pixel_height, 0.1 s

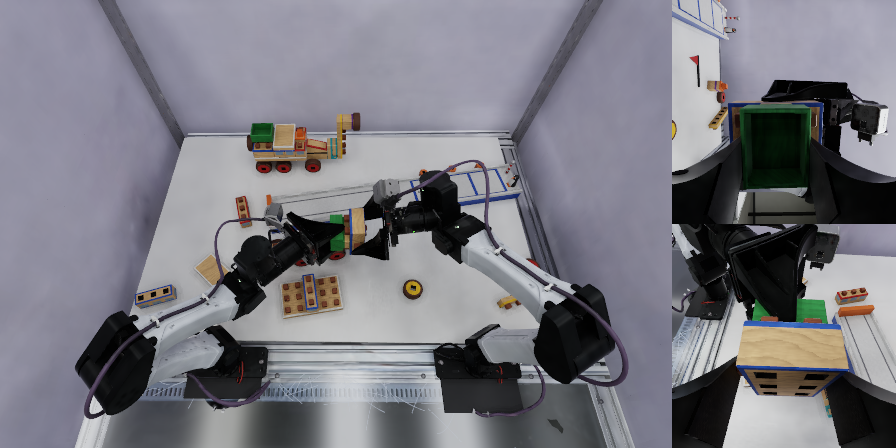R 30 712 398, -98 17 -3, -3 -1 100, 75. L -11 712 401, 76 0 65, -2 -100 2, 52. Camera 960, -2 86 51, 100 2 0

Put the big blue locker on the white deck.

R356234248500500500459 L337233249500500500459
